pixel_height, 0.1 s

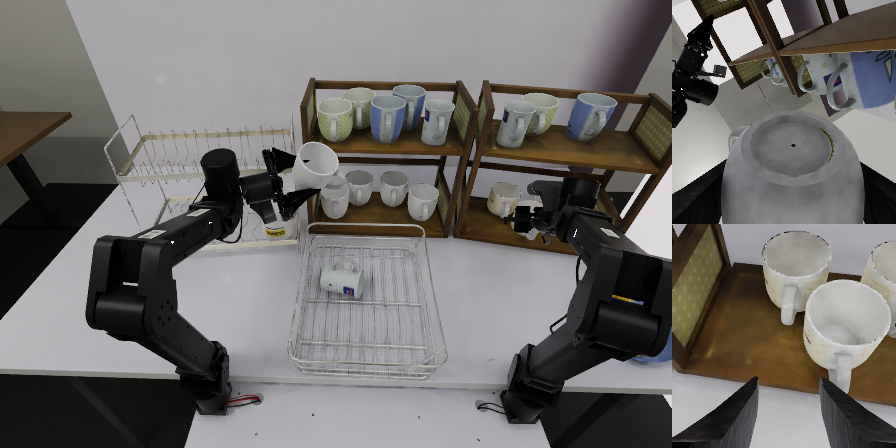R 467 563 681, 6 58 81, 100 0 -8, 38. L -55 414 647, 94 -4 33, -32 -42 85, 73. Camera 704, 0 65 76, 100 0 0

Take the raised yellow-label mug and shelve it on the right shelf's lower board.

R504204174510475498501 L311176290500500500460
